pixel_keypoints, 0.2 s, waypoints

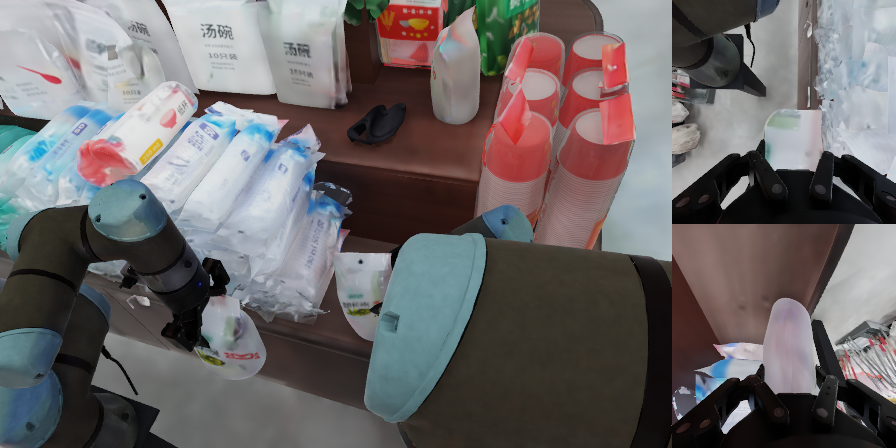R 78 132 910, -58 41 71, -16 80 -59, 75. L -206 168 799, 15 60 78, 33 -78 54, 71. Camera 980, -16 -61 -78

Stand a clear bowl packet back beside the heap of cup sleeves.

R578575527538587512534624538 L351595500386627488371670512
